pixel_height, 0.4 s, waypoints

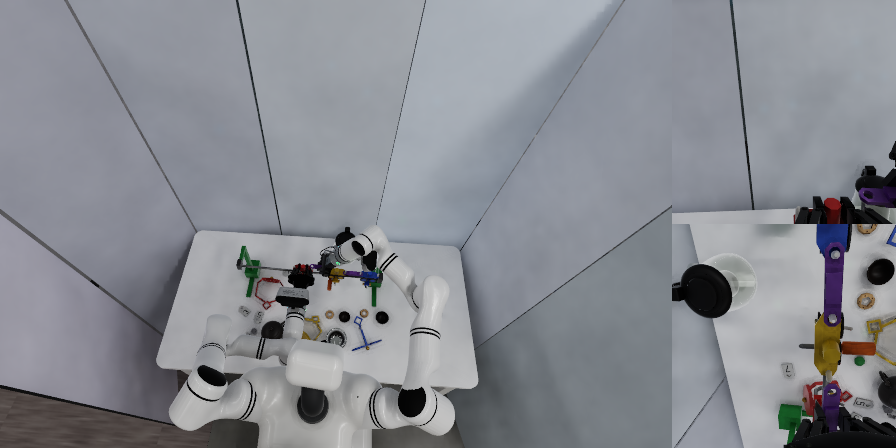R -22 1139 558, -39 90 20, -9 18 -98, 15. L -85 1161 563, 6 26 96, 100 5 -8, 15. Camera 1409, 2 84 54, 100 -3 0

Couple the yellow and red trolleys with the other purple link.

R321267262500500500485 L303268248500499499485
